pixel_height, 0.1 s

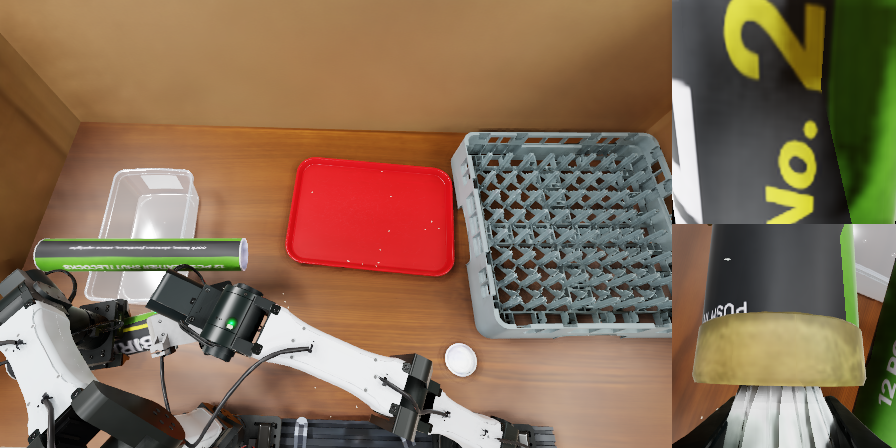R -210 688 130, -38 90 21, -27 -32 91, 39. L -392 757 97, 7 100 0, -16 1 99, 68. Camera 891, 1 91 41, 100 -1 0

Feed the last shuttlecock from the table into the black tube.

R213316194499502498498 L124339134500500500459
